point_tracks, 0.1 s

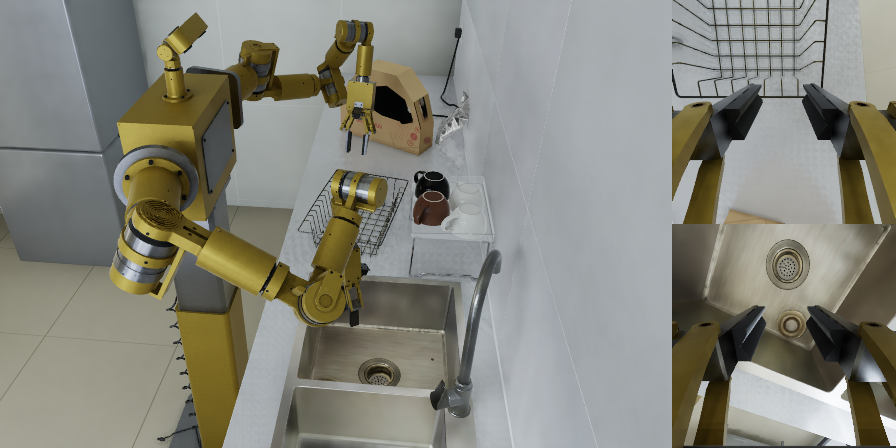R 34 222 1491, 6 82 57, 36 52 -78, 43. L 67 -244 1998, -8 92 38, -95 -18 25, 43. Camera 1093, 0 -83 -56
0: (347.3, 276.5, 1.422)
1: (344.9, 305.9, 1.515)
2: (354.5, 322.2, 1.466)
10: (359.6, 114.0, 1.953)
11: (347.0, 148.6, 2.006)
12: (365.4, 151.5, 1.990)

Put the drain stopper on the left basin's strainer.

0: (346.5, 305.2, 1.432)
1: (343.7, 333.1, 1.524)
2: (349.8, 351.3, 1.472)
10: (359.5, 113.9, 1.953)
11: (346.9, 148.4, 2.006)
12: (365.7, 151.3, 1.990)
